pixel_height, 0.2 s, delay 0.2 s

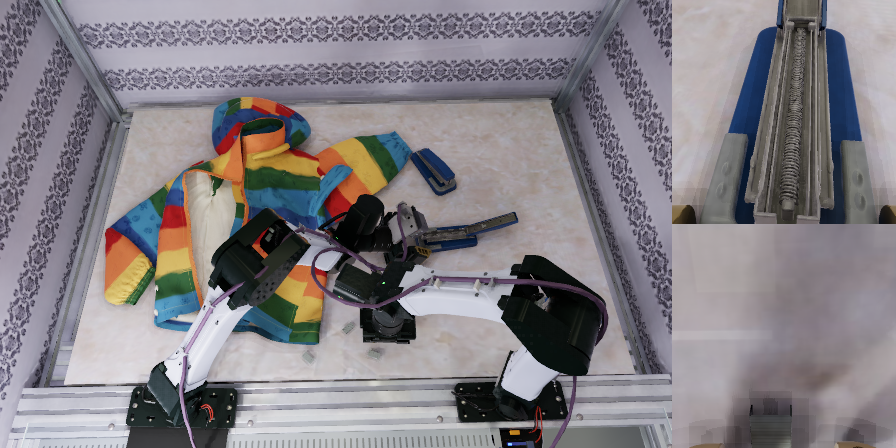R 82 941 279, 0 100 0, 100 0 -3, 33. L 176 942 493, 91 38 18, 20 -1 -98, 59. Camera 953, -1 87 49, 100 1 0

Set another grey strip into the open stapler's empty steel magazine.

R384335011499501500467 L422241009499500501486
